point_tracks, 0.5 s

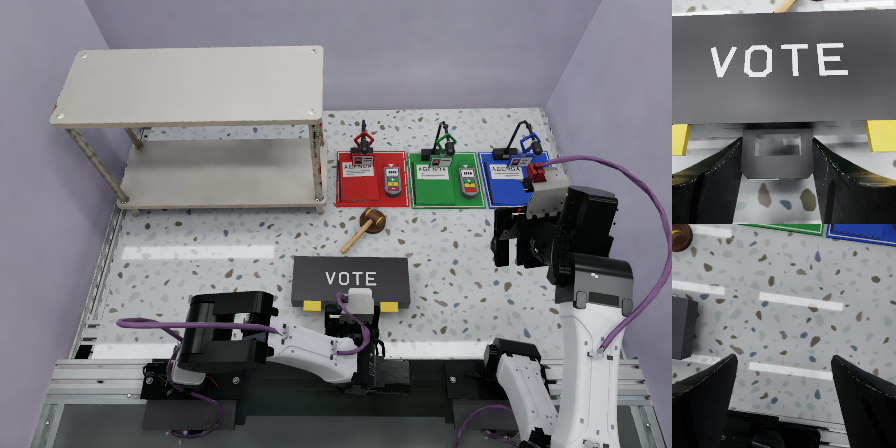R 322 31 808, -8 -30 95, 99 -13 4, 75. L 31 184 947, 1 -63 77, 100 2 0, 54. Camera 964, -2 -49 -87
0: (551.9, 267.4, 0.694)
1: (490.1, 244.5, 0.806)
2: (541.7, 237.8, 0.810)
10: (351.4, 361.4, 0.854)
11: (368.3, 312.2, 0.947)
12: (333.0, 311.5, 0.947)

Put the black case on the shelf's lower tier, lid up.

0: (551.9, 267.4, 0.694)
1: (489.9, 244.6, 0.806)
2: (542.0, 237.8, 0.810)
10: (315.3, 330.9, 0.790)
11: (325.4, 280.5, 0.883)
12: (308.7, 279.1, 0.880)
